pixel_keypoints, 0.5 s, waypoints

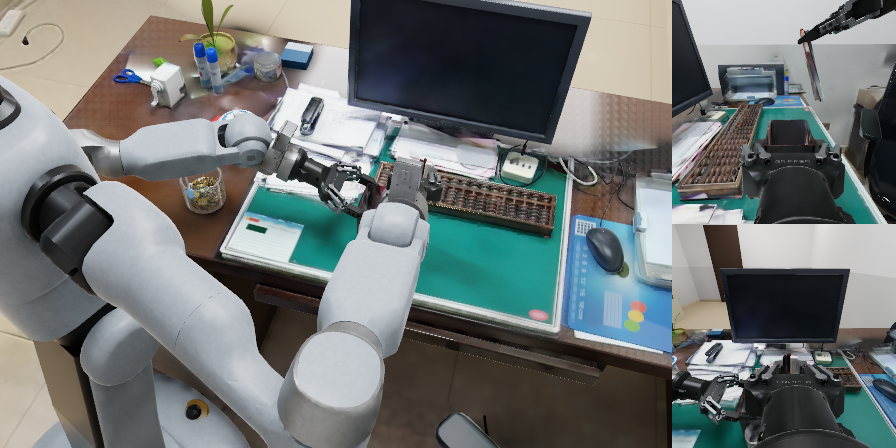R 159 -102 1172, 28 -41 87, 95 23 -20, 25. L 84 -42 1334, 90 43 3, -33 73 -60, 77. Camera 1110, -1 -64 -77

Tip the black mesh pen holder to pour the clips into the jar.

R576452500579412499597418501 L488434501535493504547451498
